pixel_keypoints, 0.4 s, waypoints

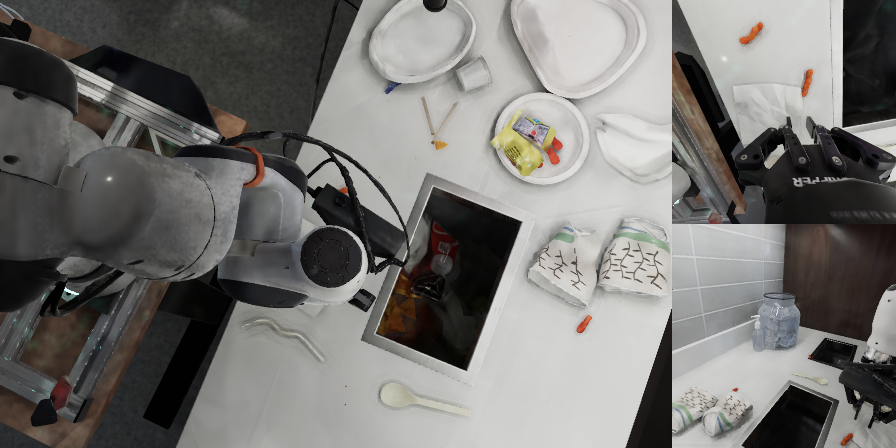R -5 92 1241, 0 16 99, 83 55 -9, 32. Camera 1271, 0 -16 -99

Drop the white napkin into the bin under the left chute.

R497581518483577516513607516
